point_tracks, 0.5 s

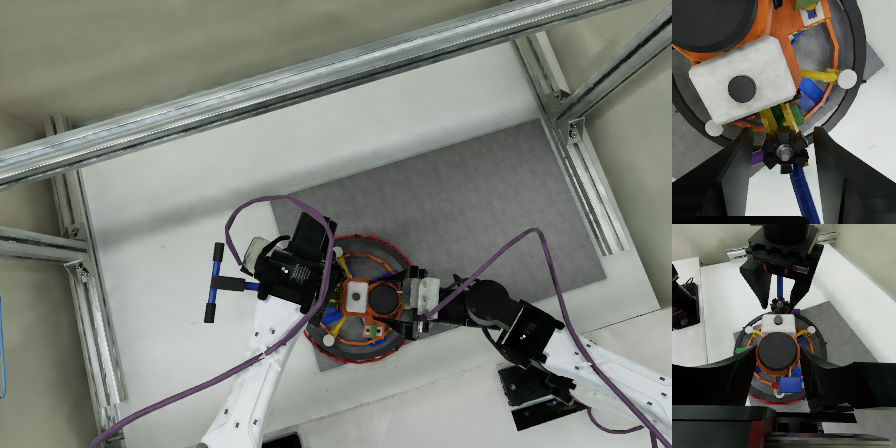R 80 131 795, -96 -6 29, 11 -98 16, 62. L -20 126 812, 0 18 98, -44 88 -16, 51. Camera 956, 0 -19 -98
0: (453.1, 307.0, 0.761)
1: (379.7, 323.3, 0.789)
2: (384.0, 275.8, 0.802)
10: (322.1, 293.4, 0.694)
11: (315.4, 313.5, 0.806)
12: (333.4, 277.1, 0.817)

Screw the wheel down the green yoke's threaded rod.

0: (453.1, 307.0, 0.761)
1: (380.8, 311.4, 0.792)
2: (383.0, 287.4, 0.799)
10: (319.4, 291.3, 0.702)
11: (313.4, 312.2, 0.813)
12: (329.5, 276.1, 0.825)
